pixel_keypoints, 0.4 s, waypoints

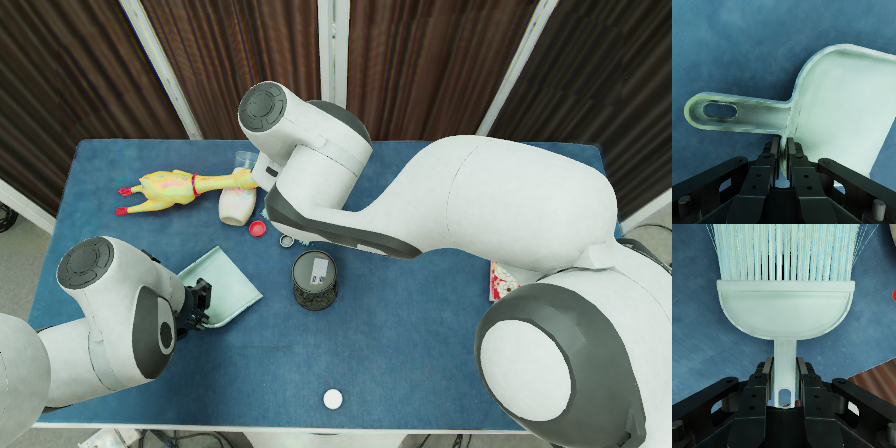R -34 -105 911, 18 13 97, -81 -54 23, 19. L -245 173 835, 13 40 91, 57 -78 26, 6. Camera 873, -1 -38 -93

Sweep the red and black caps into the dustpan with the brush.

R467395503487425505479417500 L333620500368637499360651501
